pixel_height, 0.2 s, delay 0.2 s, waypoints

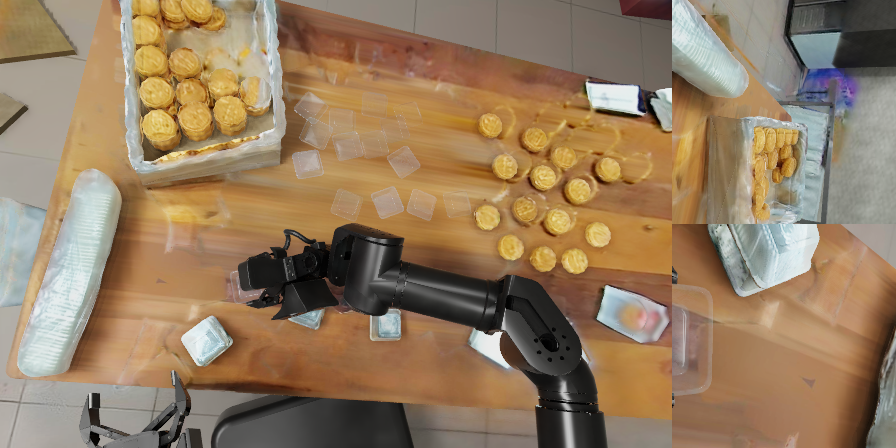R -5 877 55, -61 78 -14, -21 1 98, 63. L -169 716 -89, -22 25 94, 97 -2 24, 105. Camera 948, 19 96 20, 98 -19 0

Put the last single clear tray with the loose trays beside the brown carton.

R265256087501516501498
